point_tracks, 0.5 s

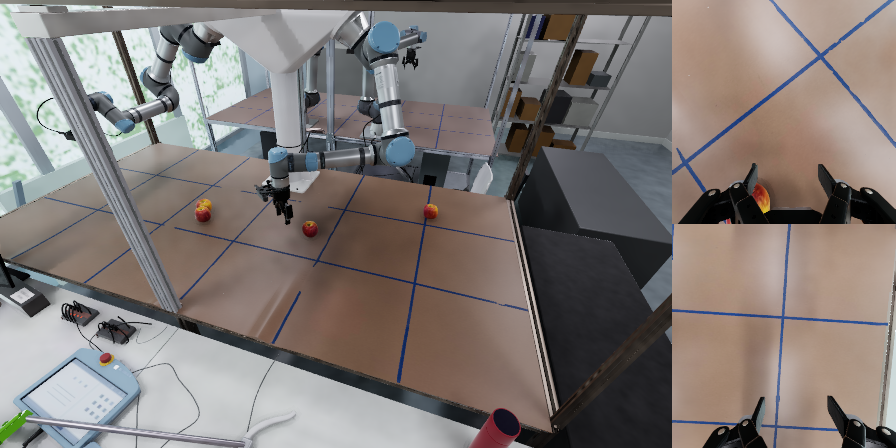R -1196 -330 1590, -5 79 61, -97 -17 15, 87. L -236 -19 1397, -2 84 55, -55 -47 69, 88. Camera 899, 1 -80 -60
0: (91.7, 136.8, 1.517)
1: (110.9, 160.9, 1.582)
2: (92.8, 157.9, 1.597)
10: (281.5, 196.1, 1.331)
11: (278.4, 214.4, 1.434)
12: (288.9, 225.4, 1.360)

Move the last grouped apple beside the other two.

0: (91.7, 136.8, 1.517)
1: (110.9, 160.9, 1.582)
2: (92.7, 157.9, 1.597)
10: (308.3, 195.8, 1.313)
11: (306.2, 212.6, 1.425)
12: (313.4, 225.7, 1.344)
